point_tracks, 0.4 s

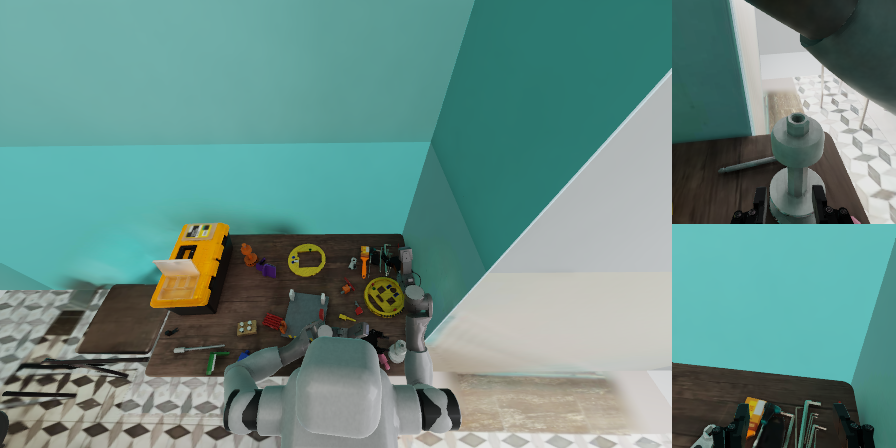R 249 126 1119, -13 -56 82, 99 -13 7, 70. L 200 484 1021, 96 23 13, -10 77 -63, 38. Camera 1192, -1 -64 -77
0: (401.7, 271.8, 1.021)
1: (382.3, 253.8, 1.116)
2: (402.2, 251.1, 1.123)
10: (357.3, 338.8, 1.005)
11: (385.9, 351.8, 1.002)
12: (385.5, 336.5, 1.039)

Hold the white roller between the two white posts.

10: (359.7, 340.1, 1.004)
11: (388.3, 353.1, 1.001)
12: (387.9, 337.9, 1.037)
